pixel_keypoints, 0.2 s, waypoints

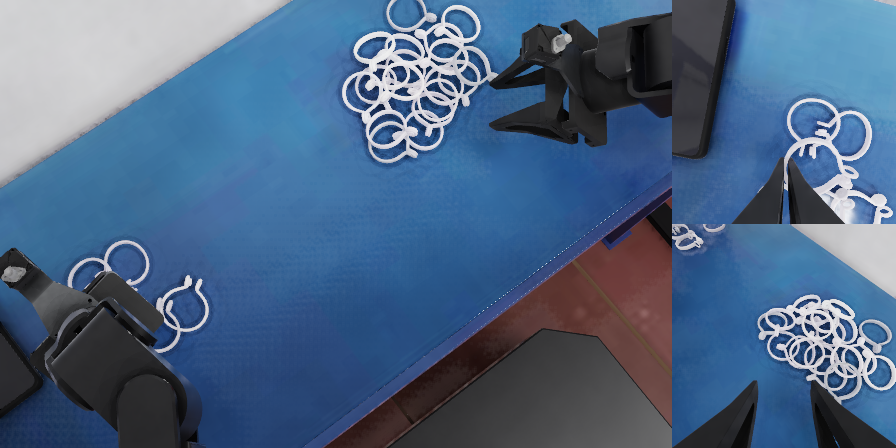R 161 -116 860, -76 13 64, 5 -97 26, 40. L -234 92 852, -33 -8 94, 66 -73 17, 3. Base. Camera 885, 0 -26 -97

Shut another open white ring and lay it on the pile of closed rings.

R785279500666368500666277501 L263685494259635494245656495 B500500500
